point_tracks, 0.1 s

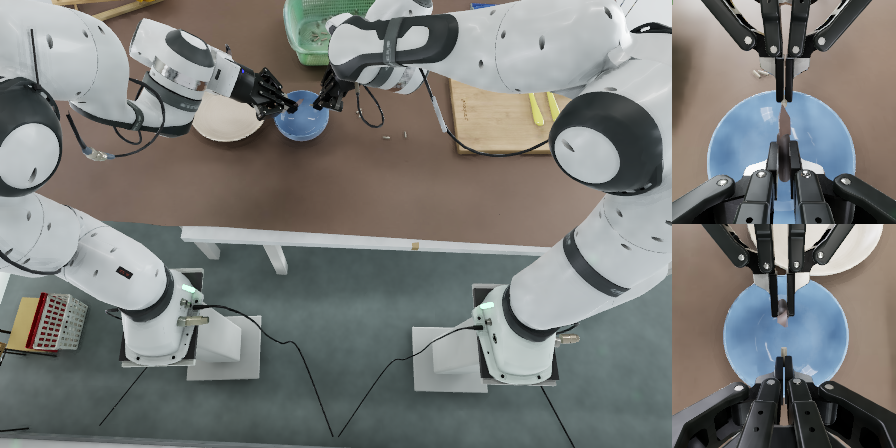R -39 -275 1002, -52 33 79, -1 -93 38, 4. L -104 -272 1006, 76 21 61, 4 93 -37, 11. Camera 923, 0 -37 -93
0: (347.0, 73.1, 0.908)
1: (319.0, 108.8, 0.998)
2: (319.0, 100.3, 1.007)
10: (244.6, 85.7, 0.933)
11: (290.9, 112.2, 1.000)
12: (290.8, 101.2, 1.012)

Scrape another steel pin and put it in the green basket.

0: (343.5, 71.6, 0.904)
1: (313.0, 105.9, 0.991)
2: (312.9, 98.6, 0.998)
10: (244.7, 85.7, 0.932)
11: (290.9, 110.2, 1.002)
12: (290.9, 103.0, 1.010)
